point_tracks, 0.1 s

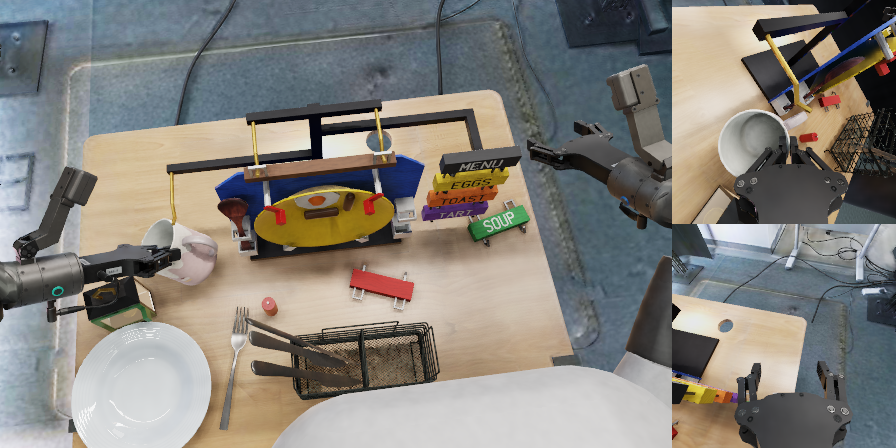R 325 -129 817, -29 -47 83, 93 -35 13, 72. L -240 43 822, 72 -14 68, 69 23 -69, 5. Camera 912, 0 -36 -93
0: (615.0, 168.1, 0.717)
1: (529.3, 146.9, 0.811)
2: (584.2, 126.2, 0.823)
10: (91.2, 268.6, 0.741)
11: (178.0, 255.0, 0.814)
12: (169.8, 250.5, 0.831)

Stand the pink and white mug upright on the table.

10: (88.2, 250.4, 0.737)
11: (169.6, 239.9, 0.824)
12: (161.6, 236.0, 0.836)
